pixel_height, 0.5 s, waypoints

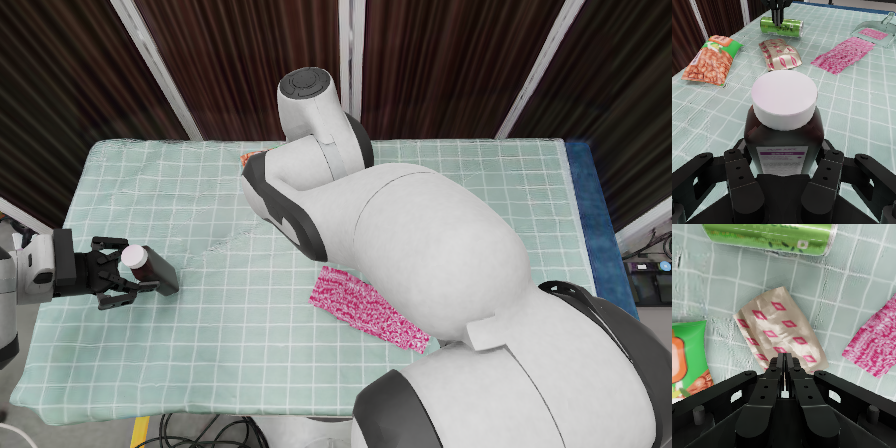R -61 761 411, 0 100 0, 19 0 -98, 2. L -395 762 271, 75 60 27, 34 0 -94, 58. Camera 869, -4 90 42, 100 5 0

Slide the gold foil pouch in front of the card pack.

R325207049500500500499 L153273088500500502460
